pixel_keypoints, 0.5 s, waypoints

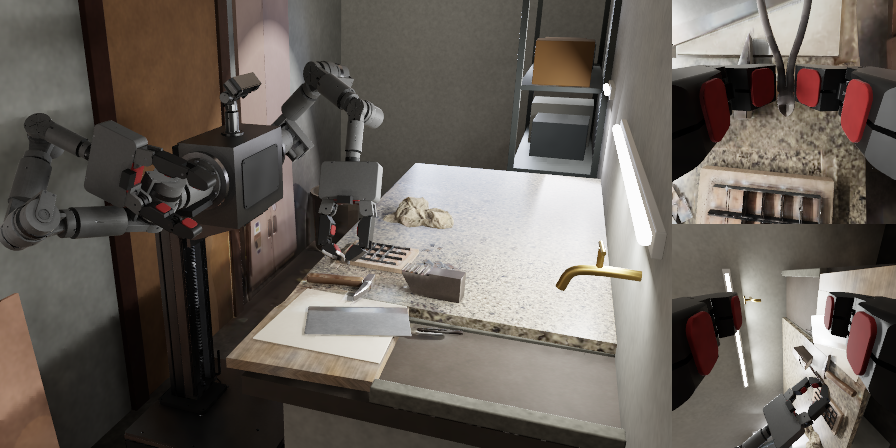R -310 -38 1440, 88 44 -15, -34 83 45, 106. L 21 105 1820, -9 99 -12, -92 -4 39, 3. Camera 798, 0 -94 -34

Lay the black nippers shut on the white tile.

R320441500371440500358509500 L492519462489582452494582456
